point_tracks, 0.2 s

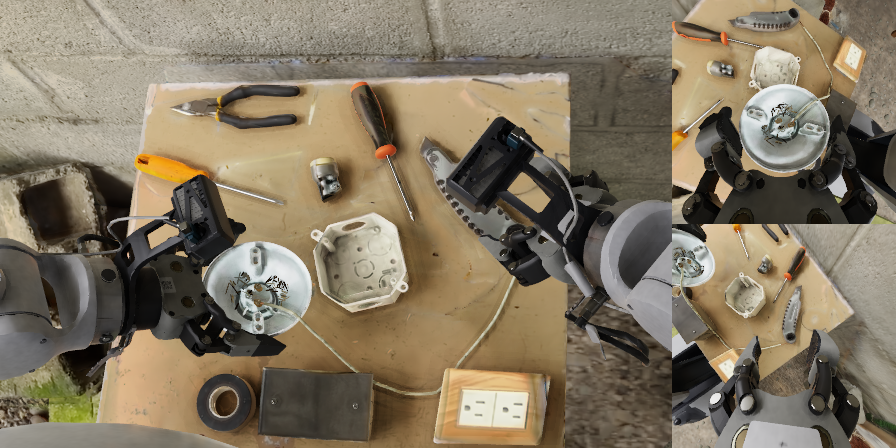R 156 -10 840, -39 -19 90, 63 -77 11, 67. L -71 65 919, 84 -2 54, 35 78 -52, 115. Camera 956, -20 -30 -93
0: (599.9, 241.0, 0.732)
1: (482.6, 250.9, 0.835)
2: (543.1, 175.3, 0.845)
10: (143.6, 299.9, 0.855)
11: (284.7, 351.0, 0.884)
12: (241.1, 236.5, 0.954)

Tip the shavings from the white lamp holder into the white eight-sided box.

0: (599.8, 241.0, 0.732)
1: (482.4, 251.2, 0.835)
2: (543.3, 175.0, 0.845)
10: (170.2, 308.9, 0.837)
11: (311.1, 358.2, 0.871)
12: (261.5, 254.0, 0.944)
